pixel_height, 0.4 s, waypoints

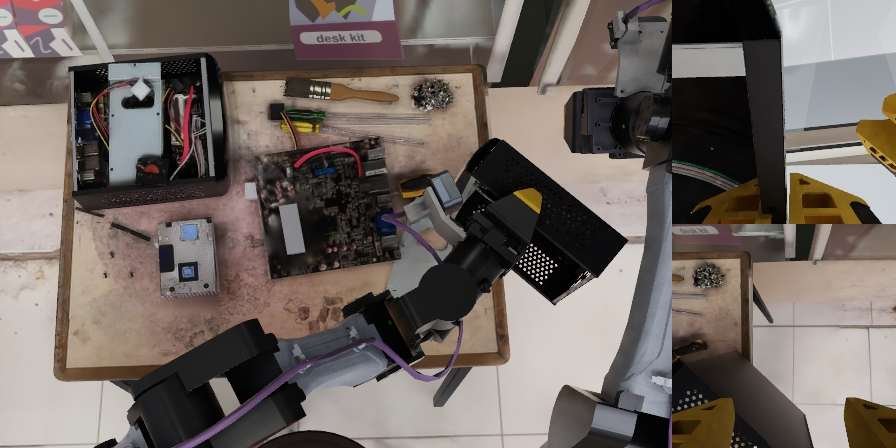R 284 788 335, -1 90 43, 100 0 3, 50. L 215 875 275, 66 1 75, 1 -100 0, 3. Camera 1052, 0 96 27, 100 0 0

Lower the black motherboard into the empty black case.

R610119264500500500499 L534190210505501491497
